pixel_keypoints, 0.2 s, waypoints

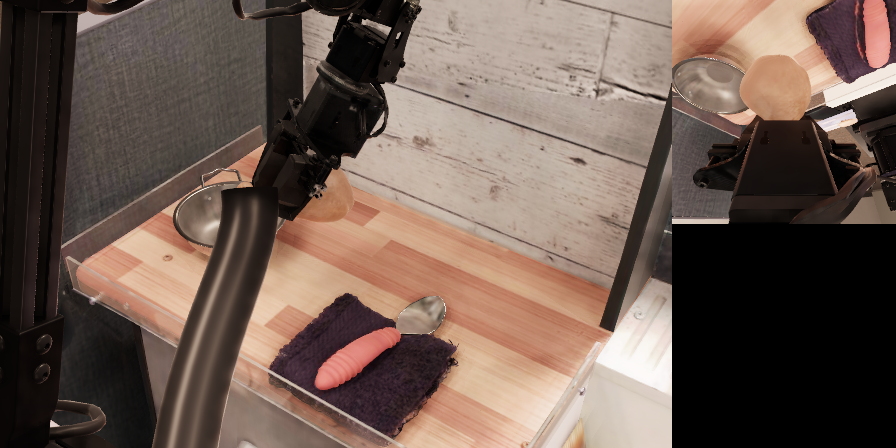R -42 -25 619, -48 80 37, 31 55 -78, 25. Camera 453, 0 -80 -60

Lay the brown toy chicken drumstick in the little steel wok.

R493216534406402522418440531
